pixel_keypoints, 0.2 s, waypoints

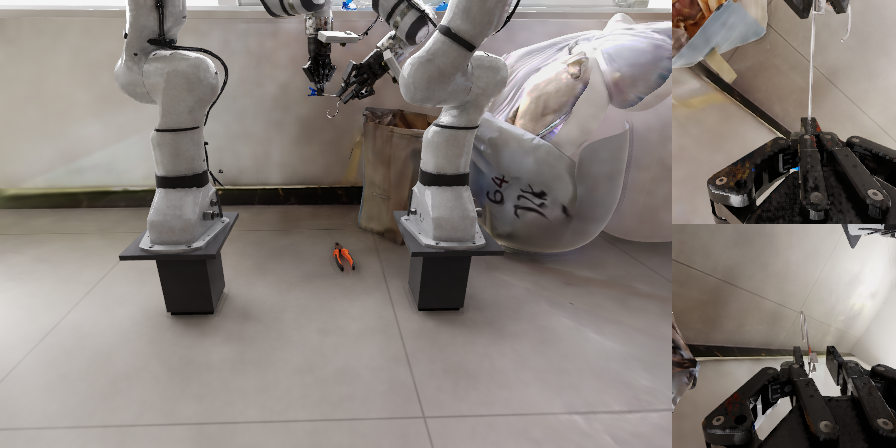R 22 -398 1190, -75 64 17, -53 -42 -74, 28. L -52 -437 1264, 1 92 40, -73 28 -62, 3. Camera 583, 0 -91 -40

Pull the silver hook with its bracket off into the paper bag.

R534272503507316494504309511 L484245500483304503486303498
